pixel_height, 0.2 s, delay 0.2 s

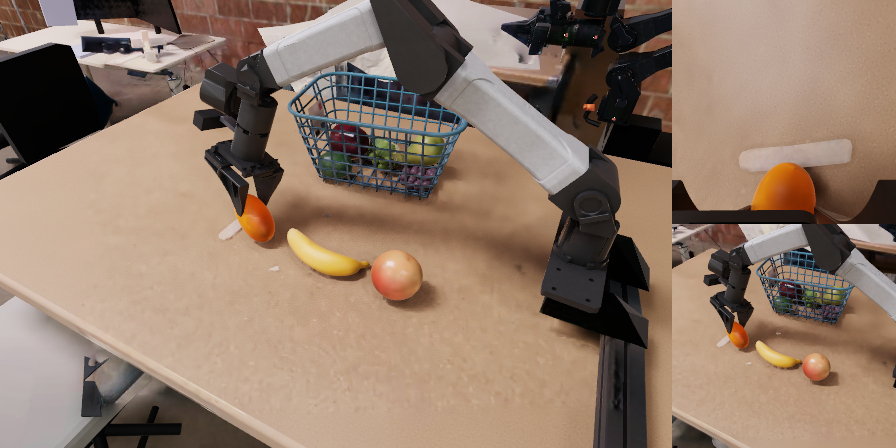R -161 463 624, -35 94 -1, 62 24 75, 50. Camera 515, -1 63 78, 100 2 0

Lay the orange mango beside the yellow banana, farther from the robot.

R251209048502500500465
